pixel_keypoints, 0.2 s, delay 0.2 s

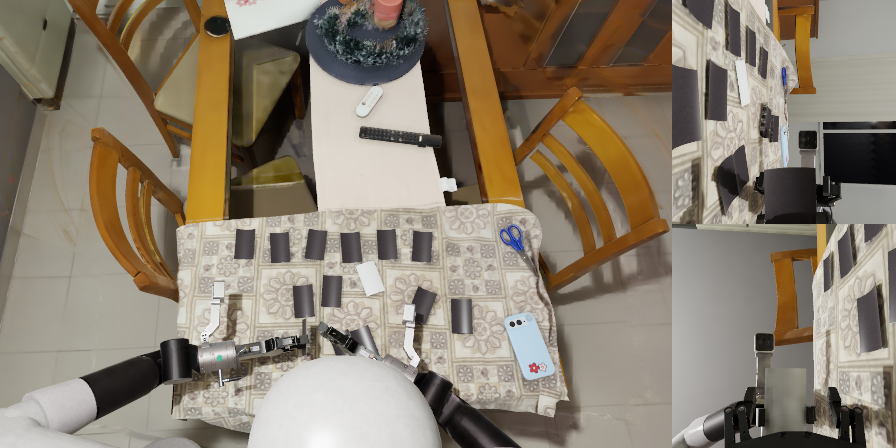R -21 233 1127, -85 -47 25, 6 37 93, 68. L -78 254 1114, 96 -11 24, 18 -39 -90, 49. Camera 1243, 0 -38 -92

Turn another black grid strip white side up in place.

R529705504482654498483666503 L411691519466673505467681501
